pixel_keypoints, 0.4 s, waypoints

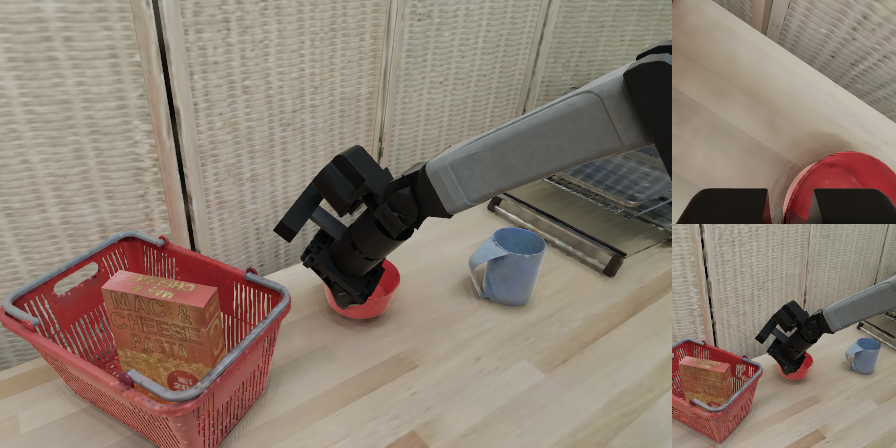R 12 111 698, -45 47 76, 43 -63 65, 3. Camera 497, 1 -86 -51

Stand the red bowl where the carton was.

R545558494496613499503598494
